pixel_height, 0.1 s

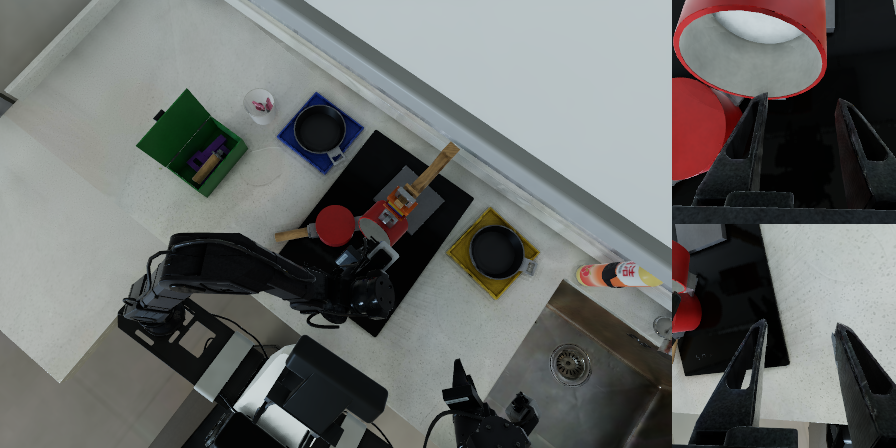R 231 697 -159, 15 76 63, 53 47 -70, 39. L 83 776 67, 46 69 56, 72 9 -69, 38. Camera 900, 0 99 17, 100 0 0

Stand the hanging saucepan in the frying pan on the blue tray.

R464375203500500500501 L380254125503504502501
